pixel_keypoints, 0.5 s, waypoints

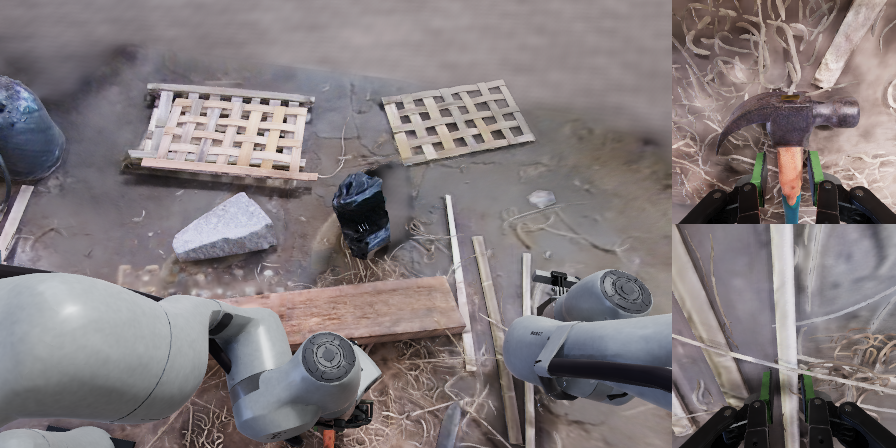R 390 252 923, -1 47 88, 99 16 -7, 28. L -14 373 855, -1 59 81, 100 6 -3, 39. Camera 950, 0 -47 -88

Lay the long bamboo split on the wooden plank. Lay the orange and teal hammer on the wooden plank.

R715663505686684503696687505 L493771499498797500487796499
